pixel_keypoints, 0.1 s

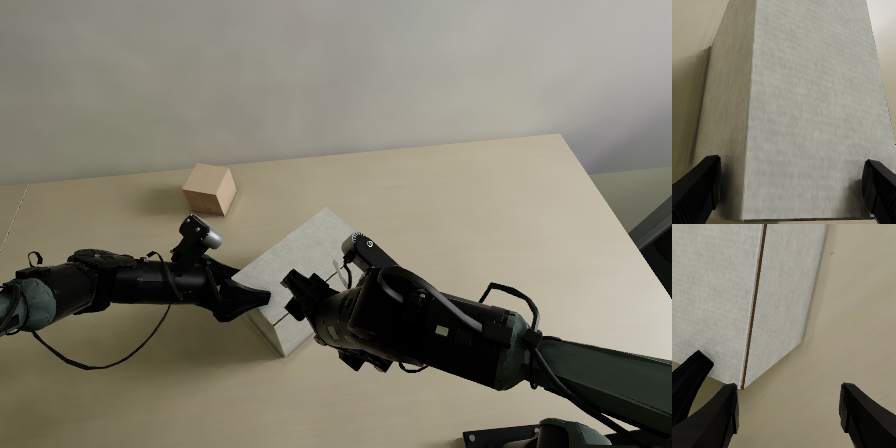R -20 133 521, -29 27 92, 74 67 4, 61. L -139 100 619, 74 15 65, 60 28 -75, 79. Camera 723, 0 -57 -82

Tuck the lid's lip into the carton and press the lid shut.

R540658449473619464541710456 L341595514428622522401586512
